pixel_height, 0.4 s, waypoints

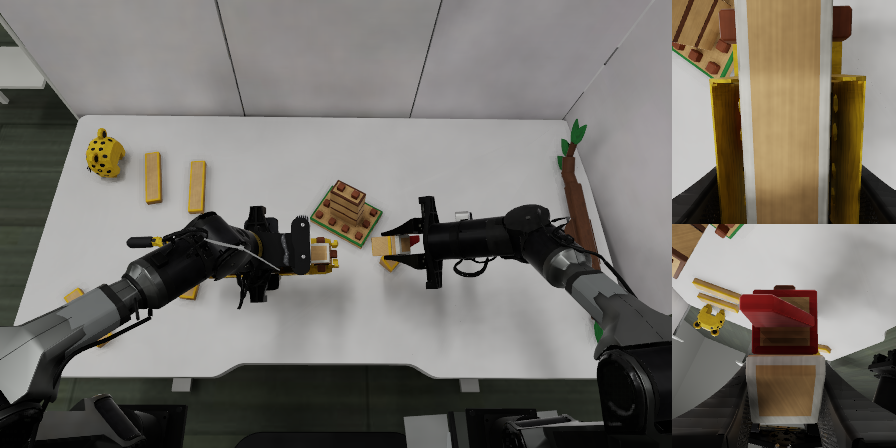R 105 679 286, -79 59 17, 7 36 -93, 31. L -94 688 269, 19 93 30, 4 30 -95, 63. Camera 856, 1 90 43, 100 -2 0

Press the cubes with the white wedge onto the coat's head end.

R390249176495501504469 L275251179503500497460
